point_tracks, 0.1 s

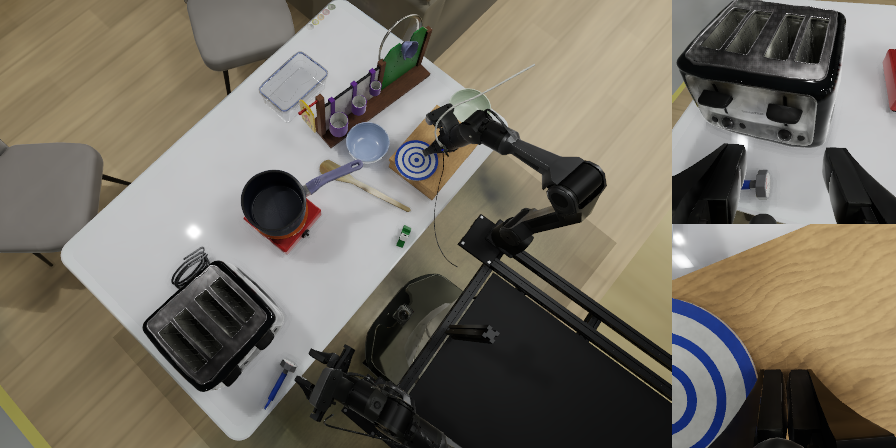R 297 -229 1139, -13 0 99, 87 -47 11, 0. L -60 314 865, -77 -22 59, 47 -83 31, 45. Camera 1154, 0 -25 -97
0: (457.6, 135.3, 1.020)
1: (436.5, 146.1, 1.138)
2: (442.4, 142.9, 1.140)
10: (352.3, 393.4, 0.794)
11: (315.6, 353.8, 0.875)
12: (301.1, 381.7, 0.855)

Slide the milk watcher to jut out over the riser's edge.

0: (454.3, 136.9, 1.019)
1: (433.5, 148.3, 1.137)
2: (439.4, 145.2, 1.139)
10: (352.3, 393.4, 0.794)
11: (315.5, 353.9, 0.875)
12: (301.1, 381.7, 0.855)
